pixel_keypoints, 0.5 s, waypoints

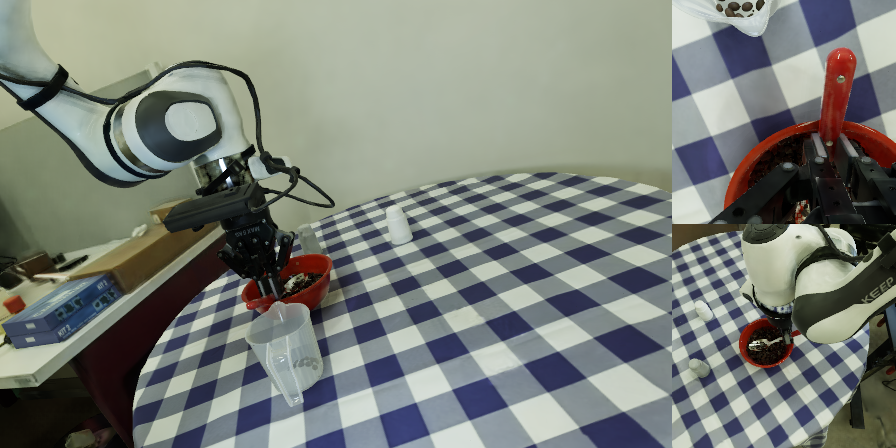R -99 105 646, 29 93 21, -92 21 33, 14. Camera 326, -31 -90 -31

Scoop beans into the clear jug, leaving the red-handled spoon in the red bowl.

R403470486445575481415584492
